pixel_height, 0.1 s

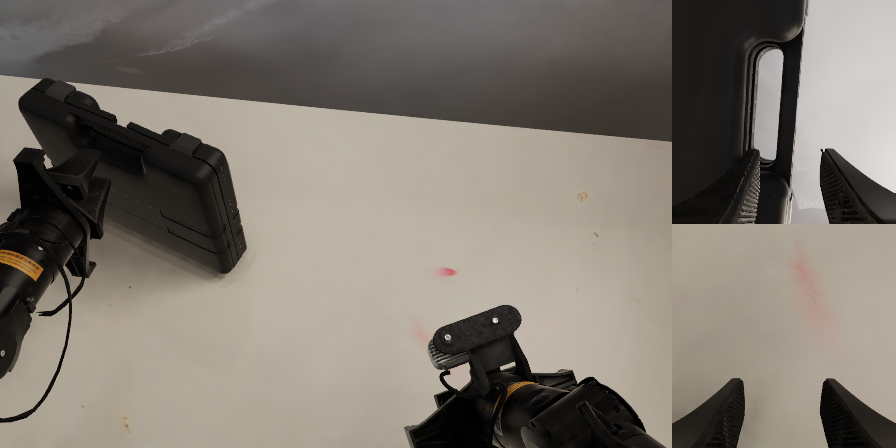R 132 620 209, -15 89 43, 94 -1 34, 39. L -262 512 418, 19 16 97, 0 -99 16, 30. Camera 736, 0 82 57, 100 0 0

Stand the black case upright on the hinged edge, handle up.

R465398116500500500501 L090171226501500500501
